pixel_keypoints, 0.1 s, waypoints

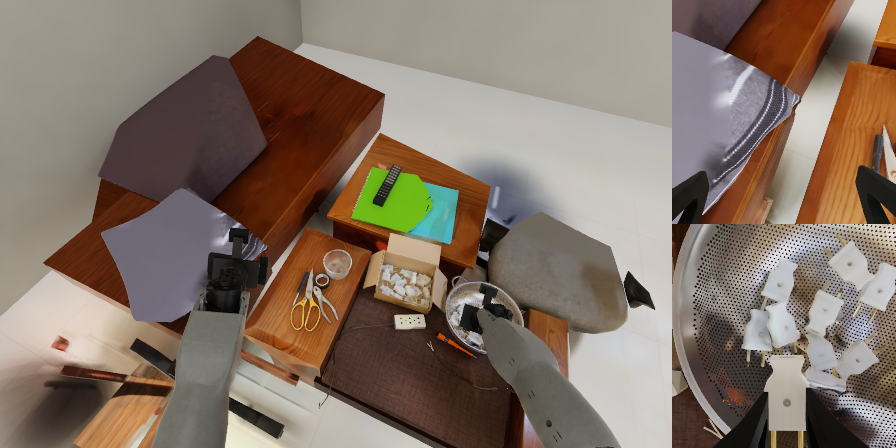R 409 294 997, 12 29 95, 93 30 -21, 21. L -238 90 843, -10 -24 96, 98 12 14, 89. Base. Camera 1080, 1 -60 -80

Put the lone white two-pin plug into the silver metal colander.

R648647532632645527639648532 B499500500
